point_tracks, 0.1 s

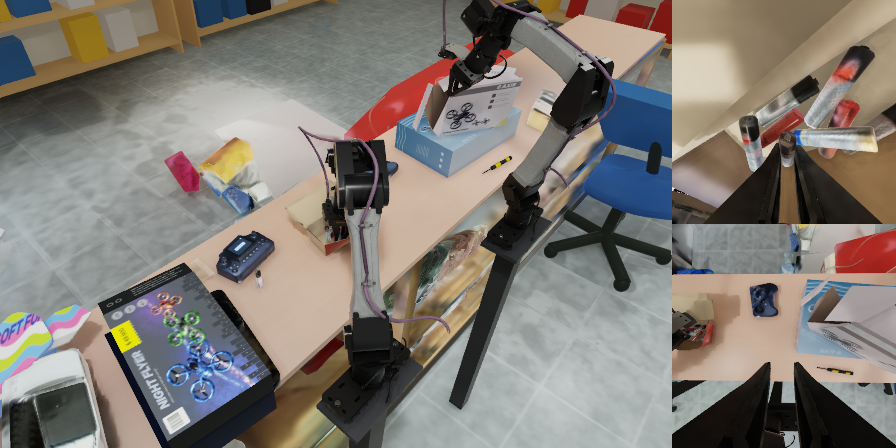R 315 -356 1241, -35 46 81, 68 -47 56, 23. L 9 36 1229, -12 81 57, 98 0 20, 13. Camera 857, 0 -75 -66
0: (481.6, 56.2, 1.143)
1: (449.8, 92.8, 1.228)
2: (458.5, 87.7, 1.253)
10: (345.0, 199.4, 1.160)
11: (345.3, 237.7, 1.232)
12: (333.2, 237.8, 1.226)

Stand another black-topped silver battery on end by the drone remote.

0: (481.6, 56.2, 1.143)
1: (449.9, 92.8, 1.228)
2: (458.6, 87.7, 1.253)
10: (345.3, 197.2, 1.158)
11: (343.5, 235.7, 1.228)
12: (335.5, 235.7, 1.224)
